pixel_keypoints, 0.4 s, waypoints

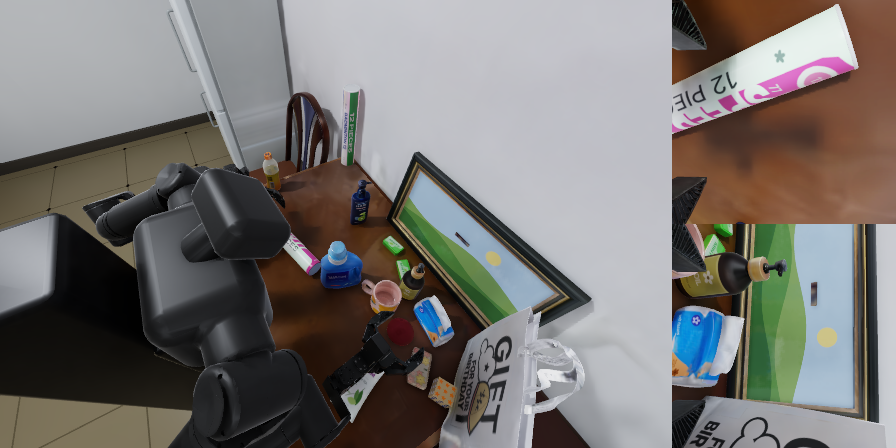R 210 292 730, 78 -28 56, 58 66 -48, 108. L -245 -31 1060, 42 53 74, 83 -54 -9, 107. Camera 949, 0 -60 -80

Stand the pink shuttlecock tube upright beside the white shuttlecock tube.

L419474506449491504428520473
